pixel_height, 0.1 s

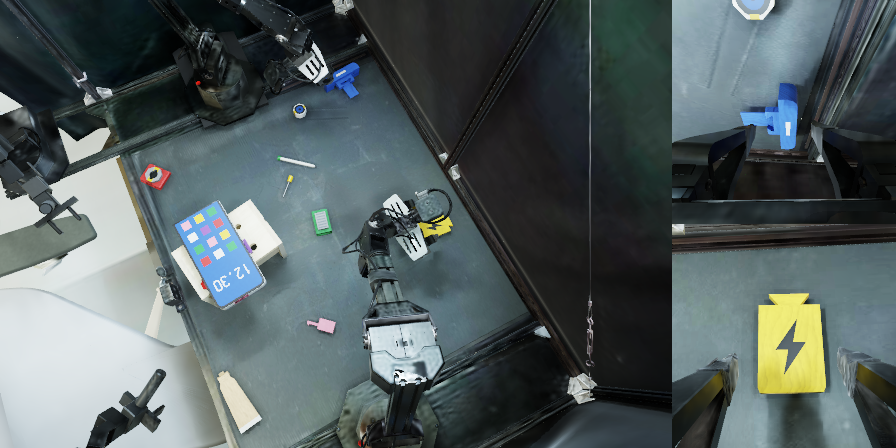R 223 986 310, 70 64 31, 41 -1 -91, 59. L -29 953 713, 30 93 19, -53 0 85, 51. Camera 1037, 0 95 30, 100 0 0

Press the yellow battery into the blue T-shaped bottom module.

R430225043500501500501 L325075069499498501501
